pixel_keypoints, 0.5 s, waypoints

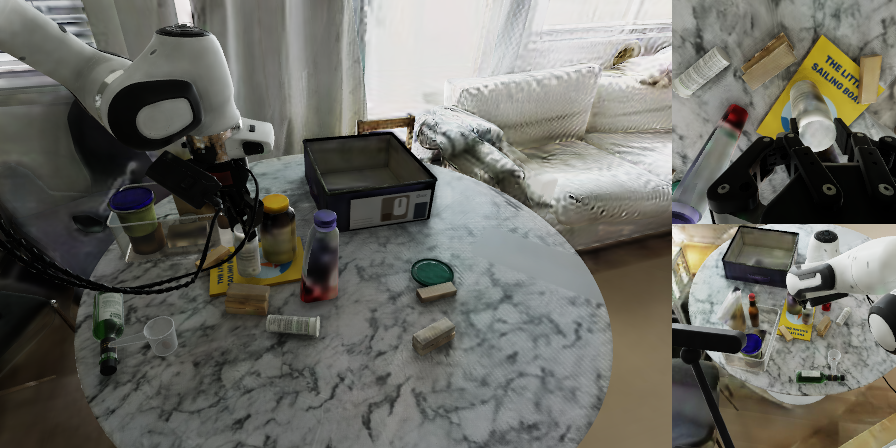R -172 11 743, 5 76 65, -75 -40 53, 42. Camera 566, 1 -82 -57

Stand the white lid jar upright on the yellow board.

R401440527420521539412515511
